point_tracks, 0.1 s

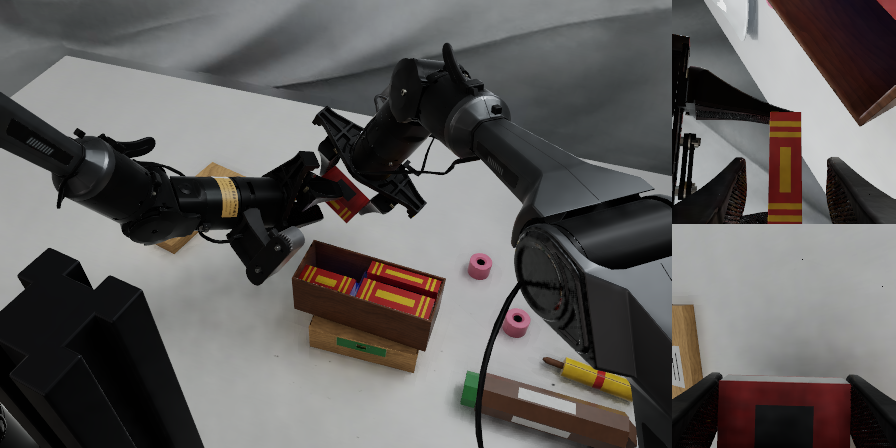R 17 -49 733, -33 35 88, 71 70 -2, 64. L -17 -26 703, 77 -3 64, -52 54 66, 42. Camera 616, 0 -70 -72
0: (387.3, 141.3, 0.628)
1: (326.0, 163.4, 0.734)
2: (372.4, 209.0, 0.732)
10: (237.0, 203.8, 0.626)
11: (310.1, 216.4, 0.723)
12: (335.7, 187.9, 0.682)

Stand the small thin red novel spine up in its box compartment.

0: (387.6, 141.1, 0.628)
1: (329.1, 166.2, 0.734)
2: (369.6, 206.0, 0.732)
10: (244.6, 202.7, 0.632)
11: (316.1, 214.8, 0.729)
12: (341.6, 186.7, 0.689)
